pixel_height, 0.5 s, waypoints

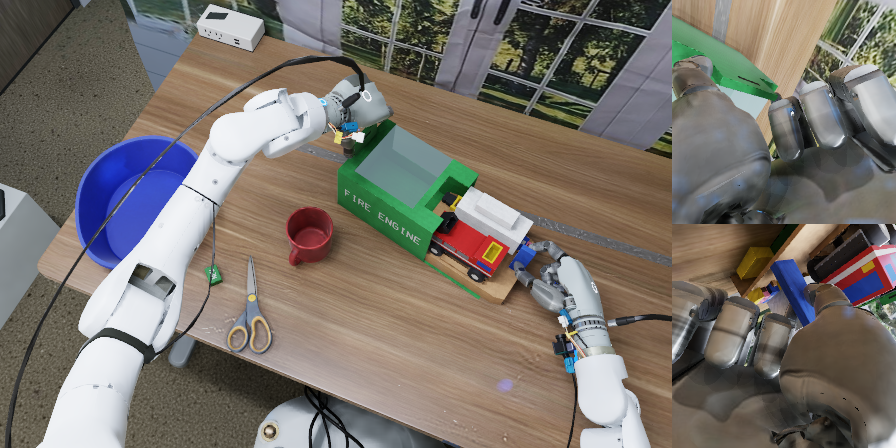R 335 961 421, -62 57 54, -64 3 -76, 8, tips -50 -153 229, -49 -168 230, -23 -142 136, -2 -144 133, 17 -151 126. L 44 873 639, -19 91 36, 60 -18 78, 70, tips -86 125 221, -89 209 222, -45 148 126, -24 150 123, -4 157 116. Camera 1034, 0 89 46, 100 0 0

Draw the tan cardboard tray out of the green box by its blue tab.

R550280072500500500492t500500500 L359132161500499500515t498495499i498504499
